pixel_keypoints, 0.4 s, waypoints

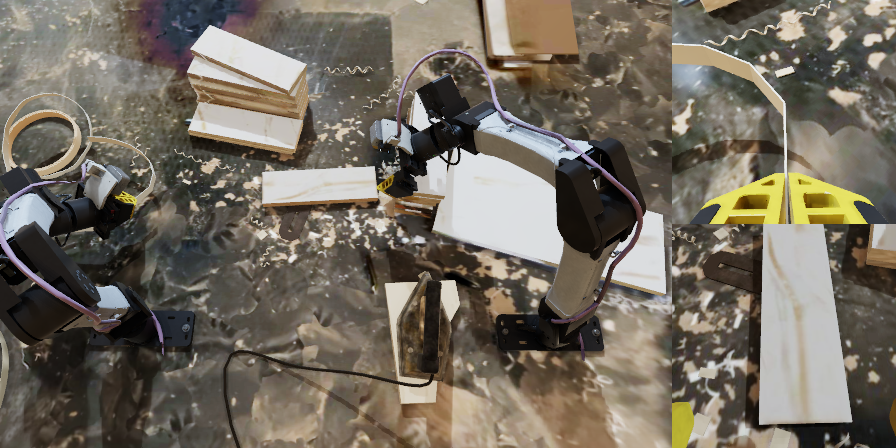R 91 -118 977, -75 30 59, -5 -91 40, 94. L -418 -44 983, 52 -24 82, 74 61 -29, 1. Camera 962, -1 -39 -92

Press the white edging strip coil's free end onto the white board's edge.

R596378500547452499542376501 L272480499337484480334475479
